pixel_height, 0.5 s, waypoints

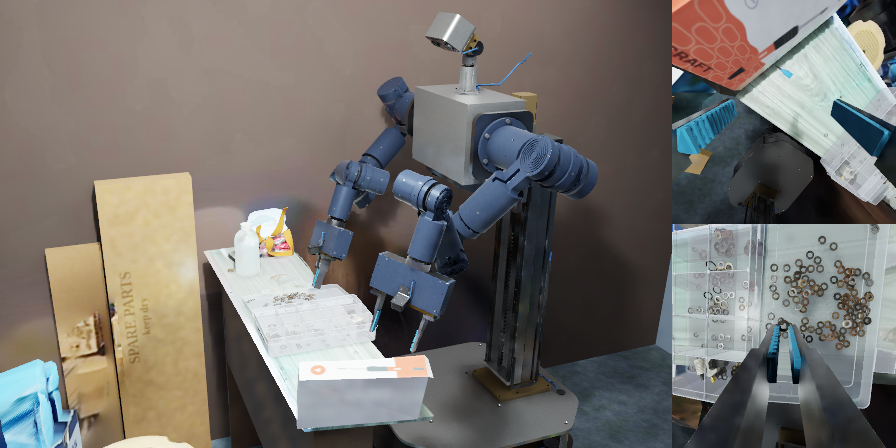R -50 781 1688, -29 91 -29, -37 17 91, 9. L 122 728 1310, -28 95 -9, -84 -20 50, 92. Camera 860, 0 34 94, 100 0 0

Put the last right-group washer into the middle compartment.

R314295077496504506497 L394335131500500500500
